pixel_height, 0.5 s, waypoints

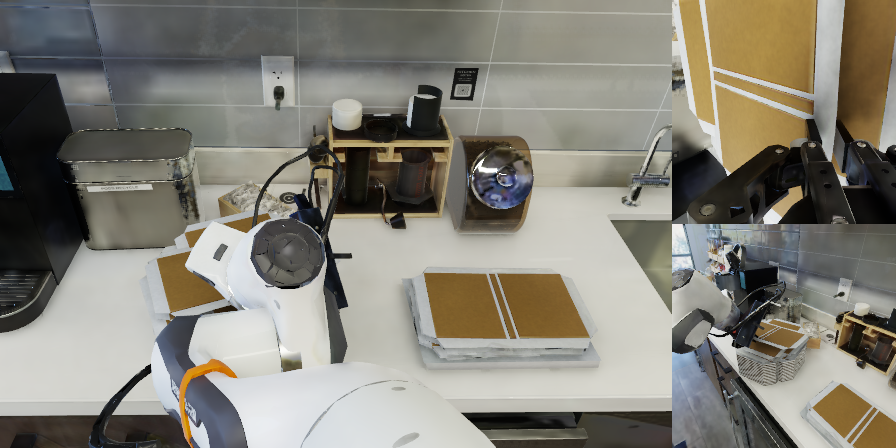R -121 609 598, -24 77 60, 29 64 -71, 15. Camera 777, 1 62 79, 100 -2 0

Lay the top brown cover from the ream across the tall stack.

R245297170500500500539
